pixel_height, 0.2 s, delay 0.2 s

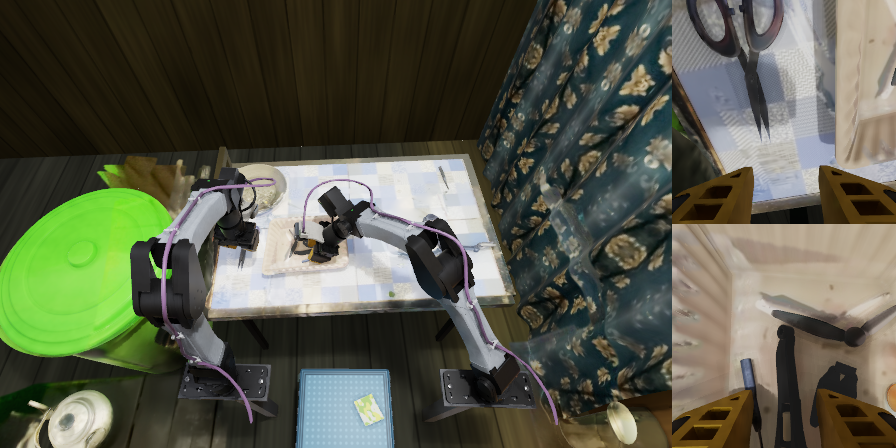R -83 904 494, -63 77 -4, -7 0 100, 35. L -260 828 468, 0 100 3, 99 0 -16, 35. Camera 926, -1 84 54, 100 1 0

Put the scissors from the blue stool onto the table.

R312250023501500501499 L252267102498526500501
